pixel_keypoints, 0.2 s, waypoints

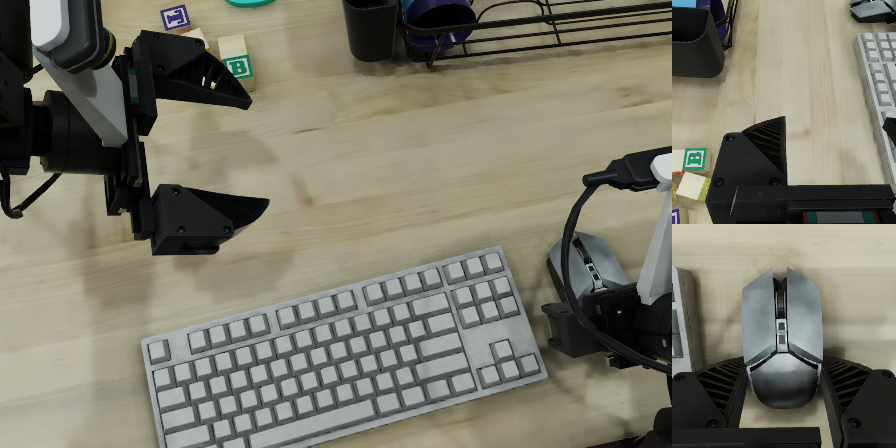R 257 77 654, -12 -5 99, 97 -21 11, 60. L -75 -63 555, 85 1 52, 20 92 -34, 93. Camera 660, 0 -34 -94

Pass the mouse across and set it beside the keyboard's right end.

R839649500747615505786603496 L261371503421484502400299505
